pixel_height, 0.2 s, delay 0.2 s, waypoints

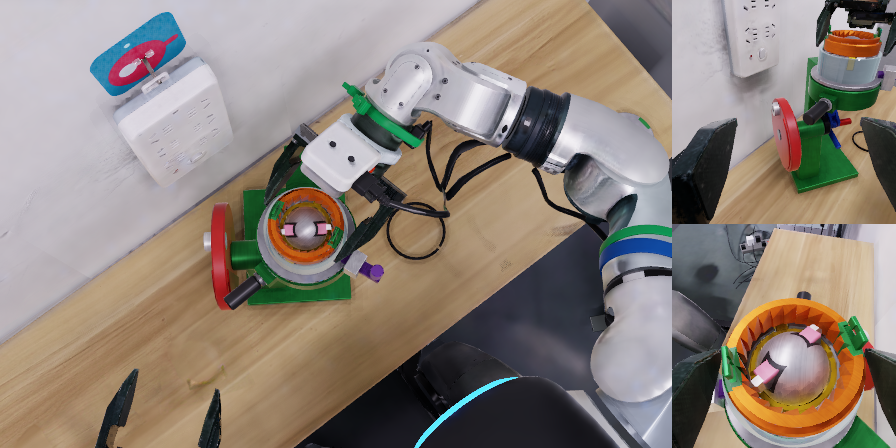R -25 803 174, -56 50 -66, -77 0 64, 79. L -146 806 15, 25 5 97, 97 0 -25, 70. Camera 1050, 0 98 21, 100 0 0

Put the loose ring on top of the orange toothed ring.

R342186274501510501501 L173396244500500500501
